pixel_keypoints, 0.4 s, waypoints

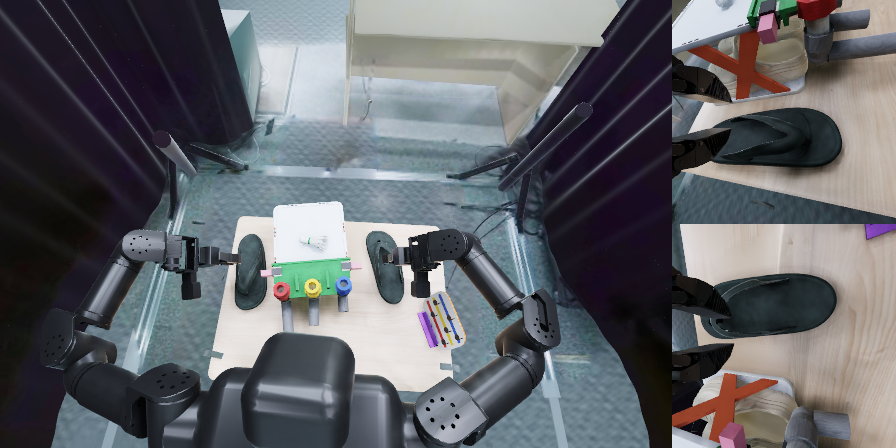R 181 121 1163, -31 19 93, -95 0 -31, 29. L -335 120 1143, 47 17 86, -88 16 45, 29. Camera 1233, 1 -44 -90

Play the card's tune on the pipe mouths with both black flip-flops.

R574546487564550490548552487 L370550501393557502406553499
